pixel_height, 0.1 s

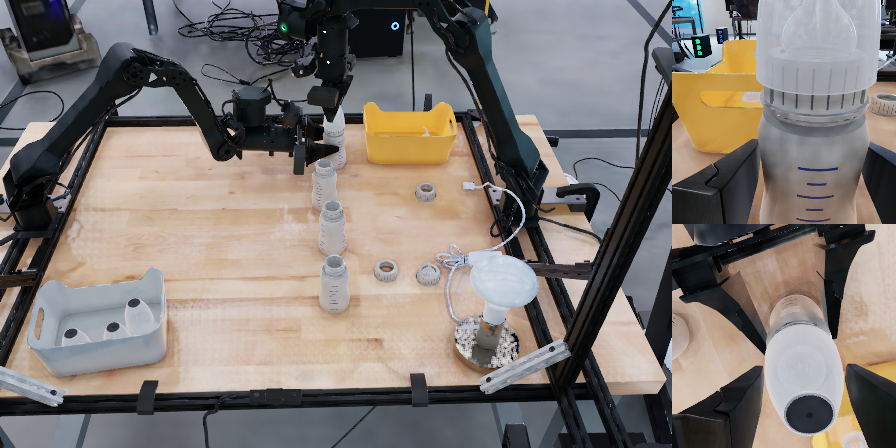R 0 681 1080, 1 100 -1, 22 1 98, 41. L -1 754 1079, 99 10 7, 7 0 -100, 46. Camera 813, 0 68 74, 100 -1 0

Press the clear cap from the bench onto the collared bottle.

R334115126500499500459 L333142059500500500454
